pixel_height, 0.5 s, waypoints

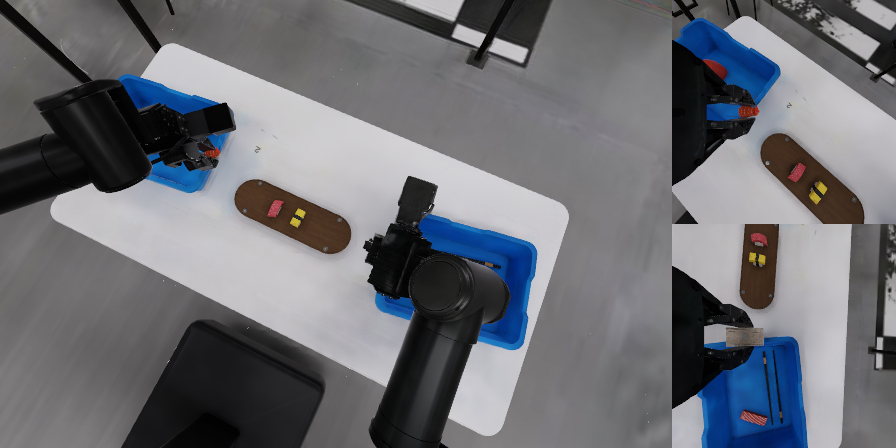R 101 696 113, 8 97 22, 94 0 -35, 35. L -291 697 330, 7 96 26, 26 24 -94, 22. Camera 820, -1 97 24, 100 1 0

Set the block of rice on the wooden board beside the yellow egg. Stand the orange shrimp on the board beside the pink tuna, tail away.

R336231103508506497487 L239183096488434493487
